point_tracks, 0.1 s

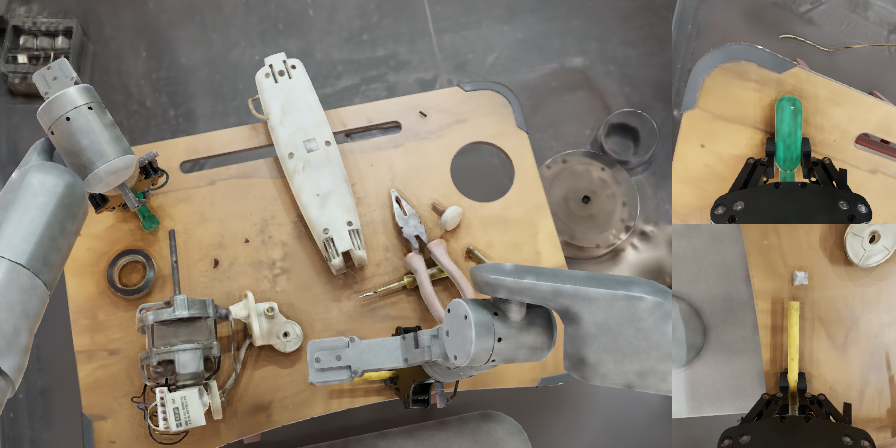R 67 172 967, -31 31 90, -9 -95 29, 6. L -248 -37 1026, -8 16 98, 83 -53 15, 22. Camera 991, 0 -29 -96
0: (437.7, 356.8, 0.859)
1: (395.5, 385.9, 0.963)
2: (392.9, 362.8, 0.971)
10: (114.7, 172.0, 0.908)
11: (147.1, 184.6, 1.029)
12: (117.0, 202.7, 1.022)

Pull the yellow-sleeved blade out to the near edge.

0: (436.7, 357.6, 0.860)
1: (395.2, 391.7, 0.962)
2: (391.3, 357.9, 0.974)
10: (113.4, 173.3, 0.910)
11: (150.2, 184.1, 1.032)
12: (111.7, 207.2, 1.024)
